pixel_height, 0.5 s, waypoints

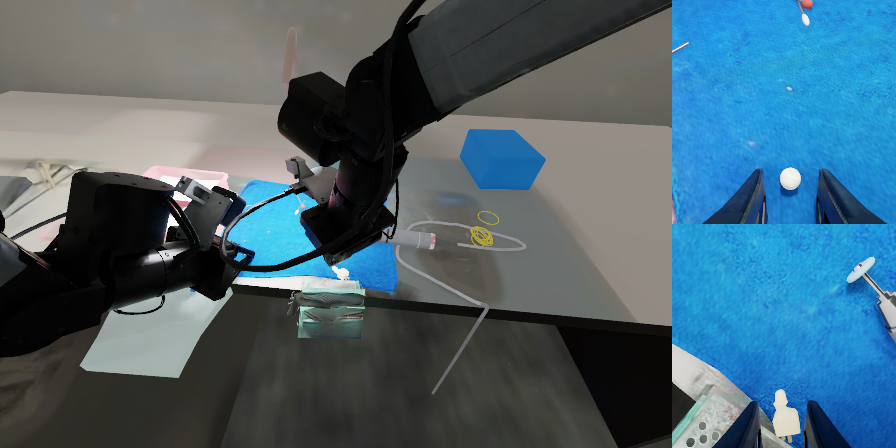R 5 300 274, -18 96 21, 79 1 61, 23. L -143 325 296, 38 57 73, 88 0 -47, 27. Camera 339, 1 67 75, 100 -2 0

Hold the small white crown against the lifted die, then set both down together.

R342262029498500496499 L242249017501501499499
